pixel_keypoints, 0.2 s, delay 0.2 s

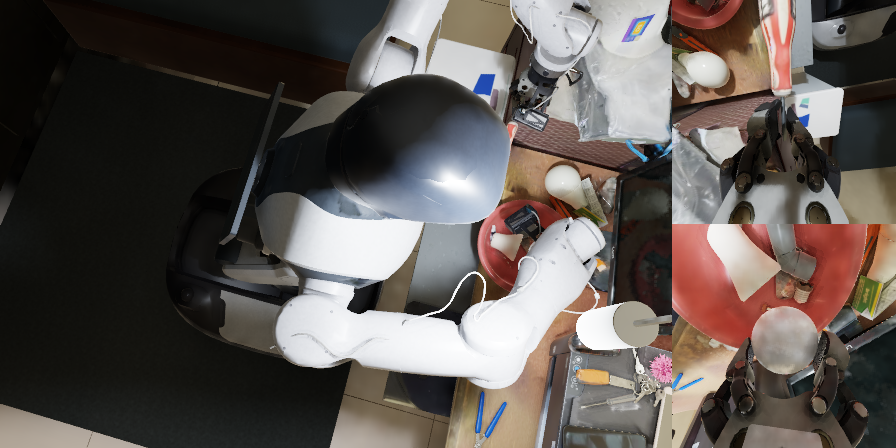R 495 74 1307, 17 13 98, 81 -59 -6, 84. L 422 -260 1291, -11 47 88, -91 -41 11, 6. Camera 1393, 0 -25 -97

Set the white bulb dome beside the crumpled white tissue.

R716560485694575486718554487 L703278500677330500685334500
